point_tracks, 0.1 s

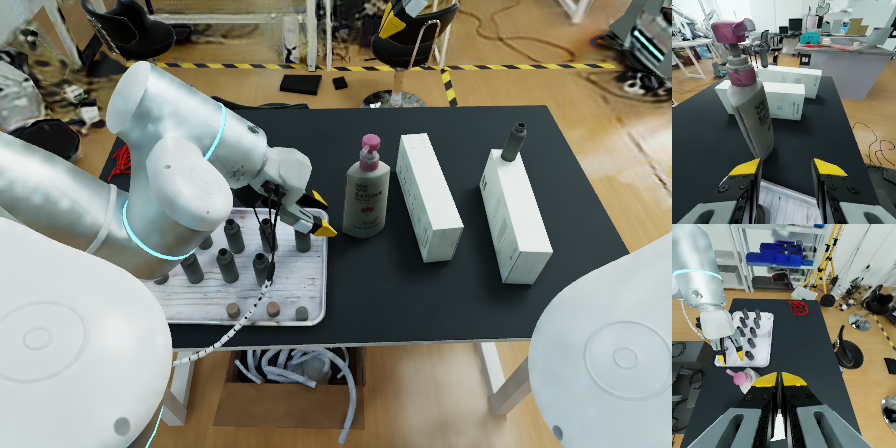R 81 -320 718, -58 53 63, -3 -78 63, 0. L -17 -10 805, 68 32 66, 25 74 -62, 56. Camera 757, 1 -63 -78
0: (437.6, -35.3, 0.643)
1: (385.6, 33.1, 0.712)
2: (384.4, 27.0, 0.725)
10: (276.9, 195.0, 0.726)
11: (331.7, 234.4, 0.782)
12: (321.9, 203.9, 0.829)

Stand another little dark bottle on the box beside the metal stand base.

0: (437.6, -35.4, 0.643)
1: (385.6, 33.1, 0.712)
2: (384.4, 27.0, 0.725)
10: (239.6, 187.1, 0.750)
11: (294.7, 227.3, 0.805)
12: (288.3, 197.2, 0.853)
